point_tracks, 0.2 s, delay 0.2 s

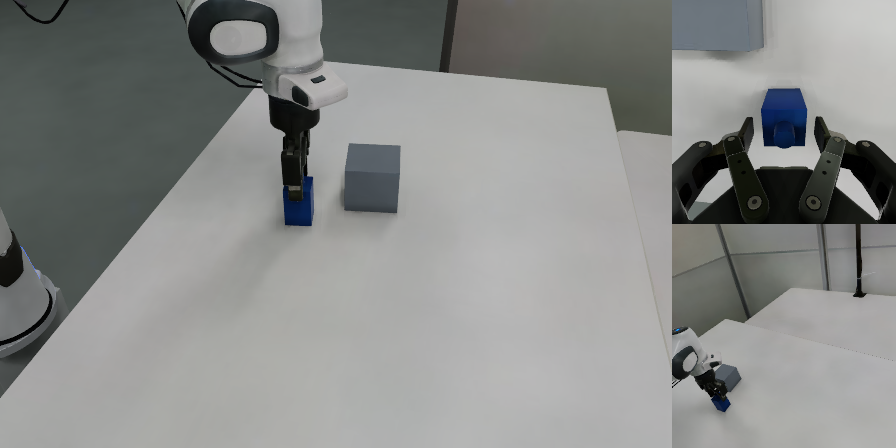R -61 -64 986, 0 79 61, -8 61 -79, 68. Camera 617, 0 -79 -61
0: (295.0, 117.9, 0.913)
1: (301.6, 170.0, 1.021)
2: (294.8, 200.1, 0.951)

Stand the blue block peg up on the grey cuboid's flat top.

0: (295.4, 125.3, 0.921)
1: (301.9, 176.1, 1.029)
2: (295.2, 206.7, 0.959)
